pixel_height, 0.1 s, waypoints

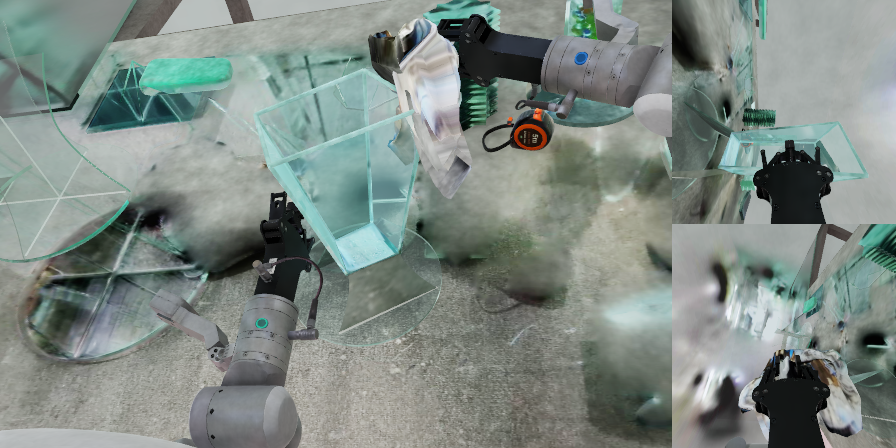R 45 364 616, -79 3 61, 21 95 23, 28. L -149 479 497, 16 -5 99, -14 -99 -3, 0. Camera 704, -15 71 69, 98 20 0

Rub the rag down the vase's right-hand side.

R421057338501499499472 L295211225500500500500
